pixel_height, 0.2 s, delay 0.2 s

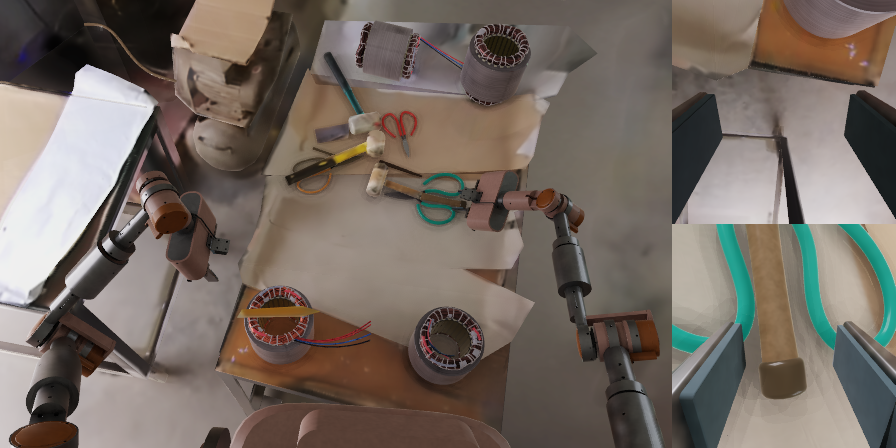R 345 1302 725, -42 80 43, 34 -30 89, 41. L -225 1119 472, 19 98 -6, -7 -5 -100, 56. Camera 1329, 2 89 45, 100 -2 0

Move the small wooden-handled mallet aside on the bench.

R461202026500501500459 L214264210500500500501
